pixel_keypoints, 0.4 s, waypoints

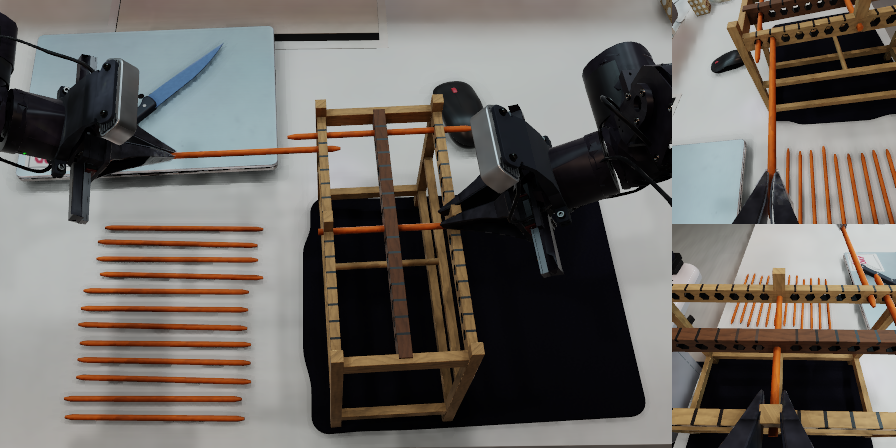R 111 -8 728, -86 31 40, -7 -86 50, 12. L -176 -71 774, 82 15 55, 5 94 -34, 5. Camera 830, 1 -49 -87

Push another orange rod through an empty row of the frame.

R746423500622500505618472496 L296348505412401506412373505
